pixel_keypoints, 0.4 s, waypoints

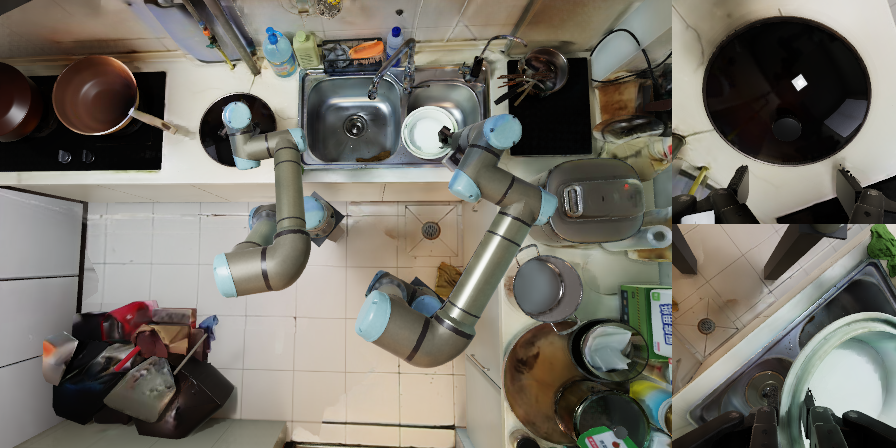R 324 -221 1140, -11 -8 99, -76 -63 -14, 20. L -372 -371 1396, -31 -20 93, -58 82 -1, 72. Camera 1530, -9 -9 -99

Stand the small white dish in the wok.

R599372516586384513581377516 L399343500390359500403332500
